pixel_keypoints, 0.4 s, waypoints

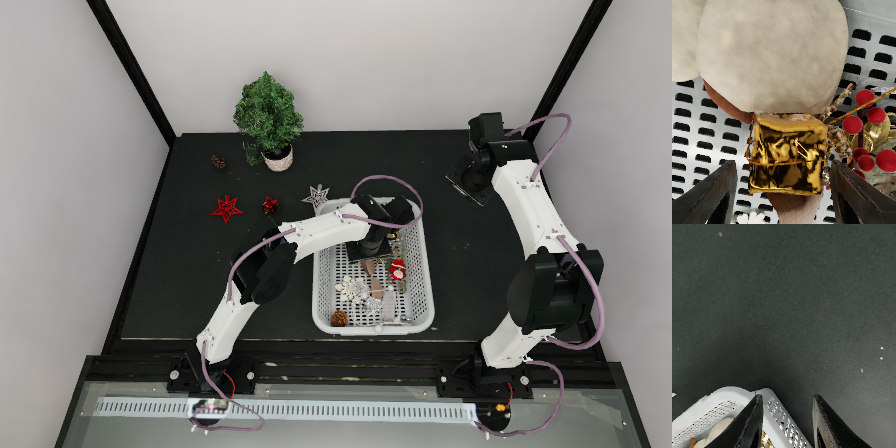R 294 -84 921, 0 12 99, 76 65 -8, 26. L 72 78 1014, -3 34 94, 98 -18 9, 49. Camera 941, -4 -54 -84

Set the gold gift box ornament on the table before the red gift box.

R644428499619438499631455500 L532522505539540504516546506
